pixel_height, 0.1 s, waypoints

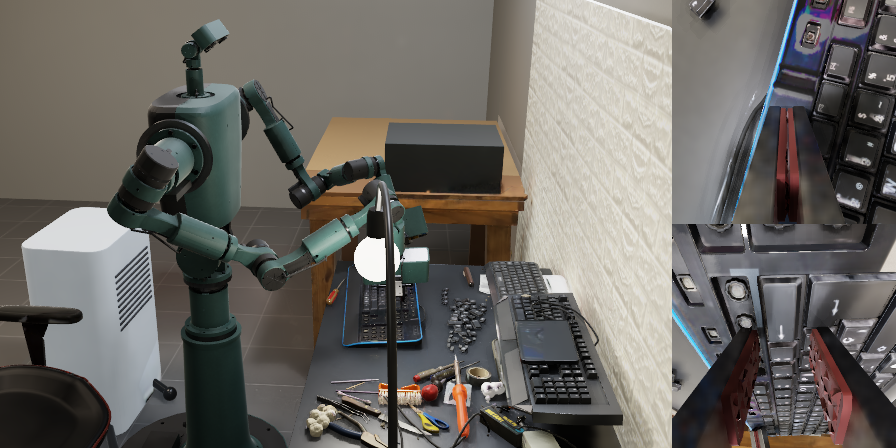R 144 796 1675, 8 91 42, -100 7 5, 22. L 188 798 1867, 27 86 -43, -96 20 -22, 0. Camera 839, 0 34 94, 100 0 0

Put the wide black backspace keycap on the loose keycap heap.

R397297039500500499498 L407266038501499501500
